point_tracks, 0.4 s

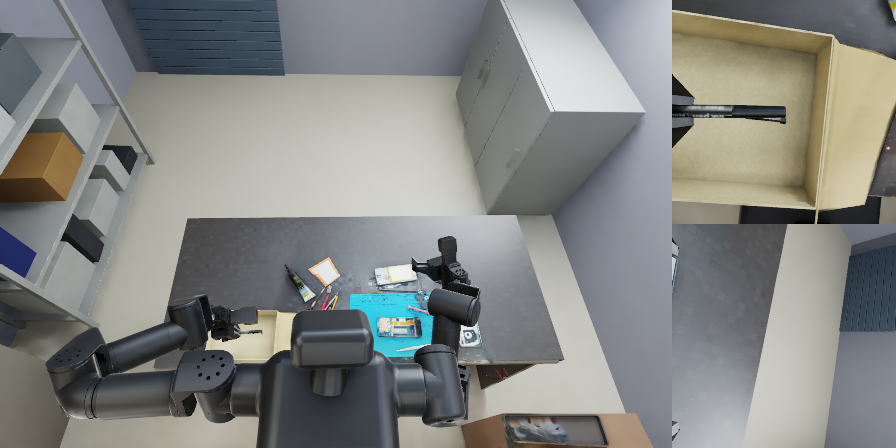R 304 101 1258, -24 -36 90, 96 -24 16, 107. L -331 357 1234, 16 49 86, 10 86 -51, 9. Camera 1329, 2 -54 -84
0: (444.6, 271.1, 1.150)
1: (409.2, 258.9, 1.248)
2: (443.9, 249.3, 1.268)
10: (219.9, 323.3, 1.131)
11: (235.2, 337.3, 1.227)
12: (235.5, 328.3, 1.241)

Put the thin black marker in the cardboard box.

10: (217.9, 334.7, 1.177)
11: (232.5, 347.1, 1.273)
12: (232.8, 341.1, 1.283)
